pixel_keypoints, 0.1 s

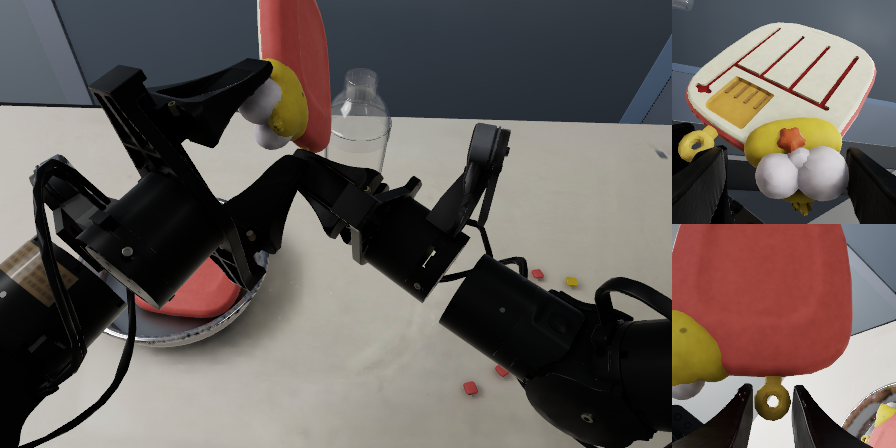R -23 -42 353, -77 -57 27, 25 11 96, 21. L -45 -64 301, 56 -70 44, -24 -65 -72, 71. Camera 509, 4 -68 -73

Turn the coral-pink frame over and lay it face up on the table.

R599555500467414530475423473 L299547498412267509455417486
